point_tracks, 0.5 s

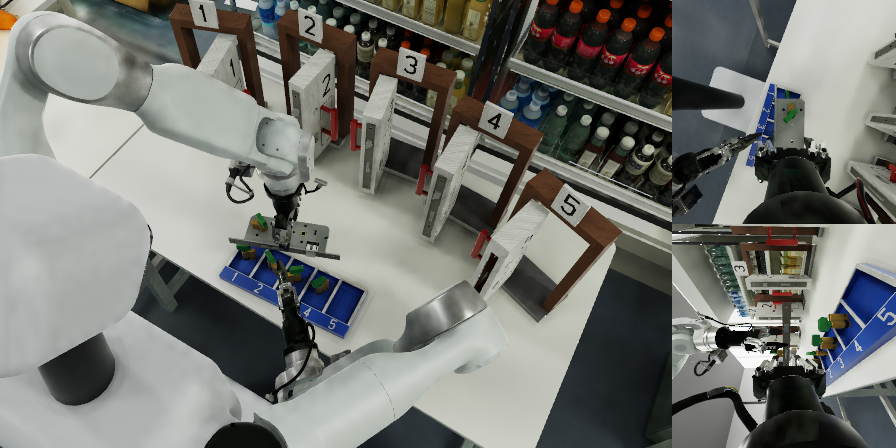R -113 88 1155, -25 -83 49, 1 50 86, 32. L -96 24 1194, 1 52 86, 19 -84 51, 68. Camera 1179, 0 -51 -86
0: (293.3, 321.3, 1.096)
1: (279.3, 261.6, 1.132)
2: (281.7, 272.8, 1.178)
10: (285.6, 204.0, 1.092)
11: (294.9, 217.7, 1.217)
12: (285.4, 253.3, 1.172)

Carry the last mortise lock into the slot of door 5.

0: (293.3, 321.3, 1.096)
1: (279.2, 261.4, 1.132)
2: (281.6, 272.9, 1.178)
10: (290.9, 205.4, 1.087)
11: (297.7, 226.7, 1.202)
12: (292.0, 245.5, 1.179)
